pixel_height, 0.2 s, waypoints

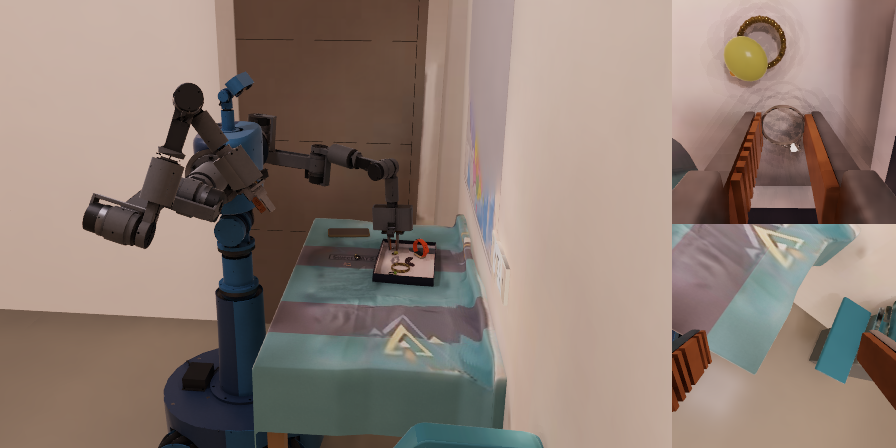R -166 436 1313, 56 82 -6, 39 -33 -86, 68. L 205 798 1954, 6 100 -3, -96 7 26, 18. Camera 818, 0 34 94, 100 0 0

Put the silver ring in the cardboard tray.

R265207382 L394246020500500500497
